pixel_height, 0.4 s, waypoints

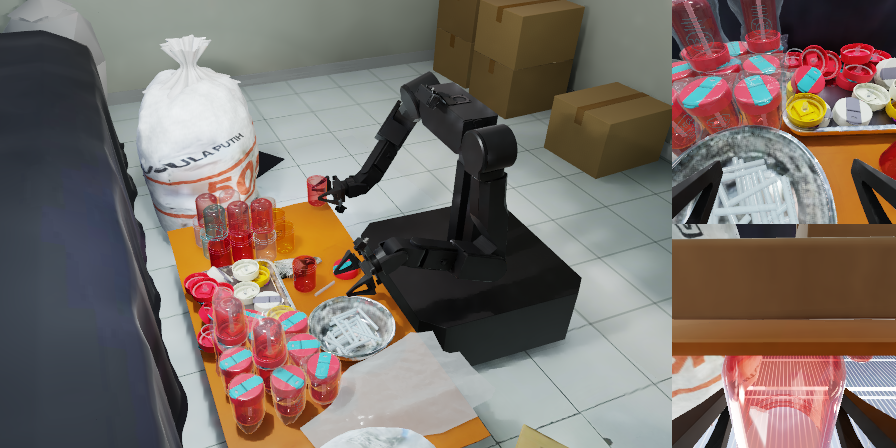R -67 1204 1960, -94 1 -35, 35 0 -94, 69. L 22 1107 1333, -86 39 -33, -34 2 94, 99. Camera 1268, 0 56 83, 100 0 0

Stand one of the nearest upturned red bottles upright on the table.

R319197048501499499489 L344282161500500500499
